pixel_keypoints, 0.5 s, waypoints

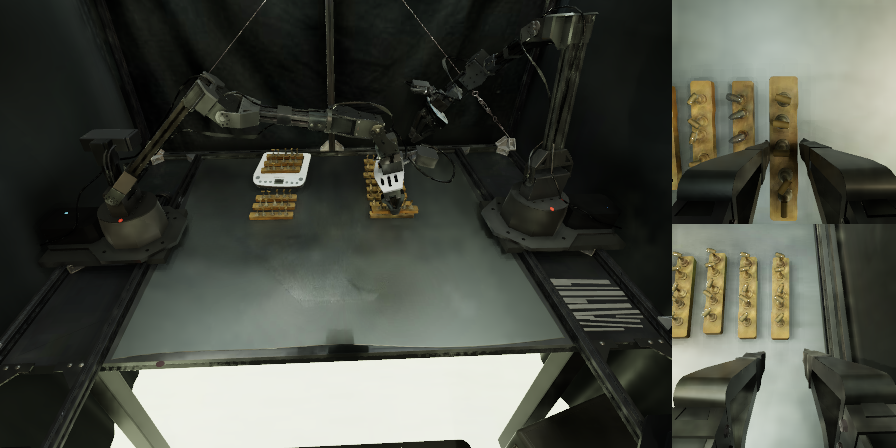R 239 -271 1148, -63 61 48, 0 -62 79, 27. L 142 -40 907, 31 74 59, 1 62 -78, 22. Camera 588, -1 -79 -62

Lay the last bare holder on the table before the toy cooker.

R606326500578374503575366497 L463416496482480507482473488
